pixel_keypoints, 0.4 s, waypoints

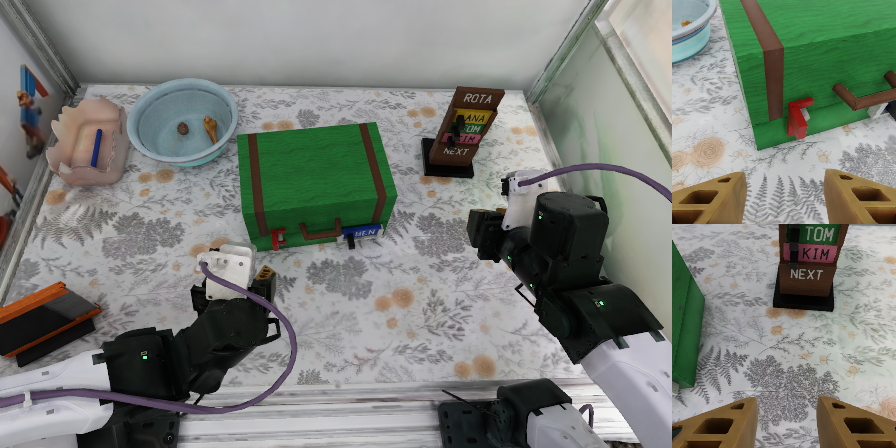R 242 -13 615, -8 -45 89, 100 -2 8, 29. L -134 72 596, 13 -55 83, 99 15 -5, 39. Camera 702, 6 -48 -88

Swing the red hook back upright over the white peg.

R690546499634489499667488500 L385662501432579506392569502
